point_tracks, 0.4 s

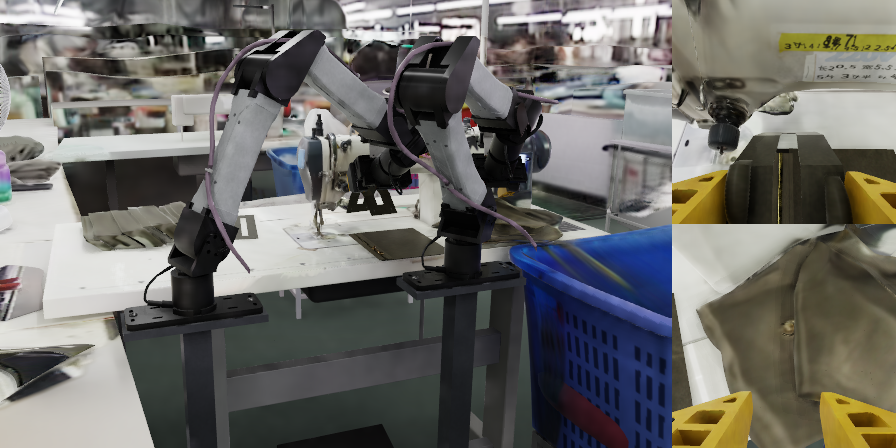R 315 -67 1377, 0 51 86, 100 1 0, 33. L 71 -86 1376, -27 21 94, 95 -10 29, 54. Camera 418, 0 -96 -27
0: (502.9, 156.6, 1.274)
1: (477.4, 191.3, 1.377)
2: (503.4, 191.4, 1.377)
10: (391.2, 164.5, 1.264)
11: (388.0, 180.4, 1.387)
12: (353.9, 183.4, 1.366)

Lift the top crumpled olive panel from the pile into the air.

0: (502.9, 156.5, 1.274)
1: (477.6, 191.3, 1.377)
2: (503.1, 191.5, 1.377)
10: (389.4, 173.6, 1.277)
11: (385.7, 191.1, 1.399)
12: (352.6, 193.0, 1.378)
